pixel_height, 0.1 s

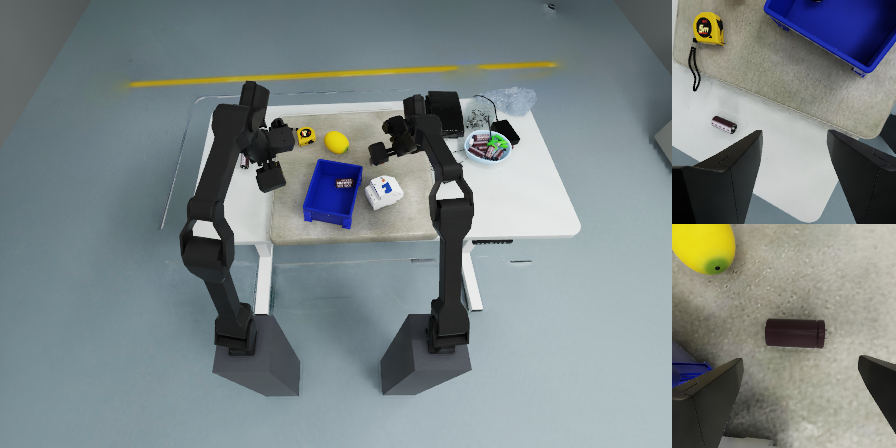R 160 844 747, -31 86 41, 89 11 44, 77. L -175 691 588, 7 93 37, 33 33 -88, 43. Camera 920, -1 86 50, 100 1 0

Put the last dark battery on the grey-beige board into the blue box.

R387155067500501500501 L269162228500500500501
